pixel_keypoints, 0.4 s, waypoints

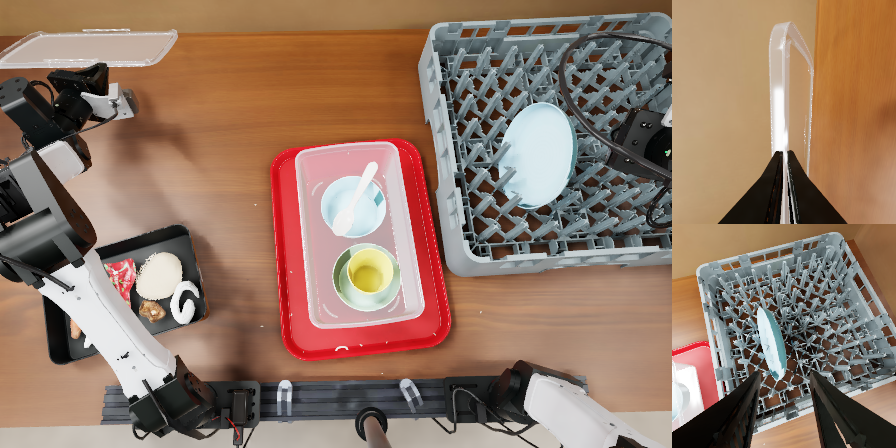R 369 -107 529, 16 -35 92, 97 25 -7, 42. L -449 -297 816, 20 -85 49, 1 50 86, 6. Camera 789, 0 -30 -95

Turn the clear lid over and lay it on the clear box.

R851402500768362501822381500 L229316464263254462258240467
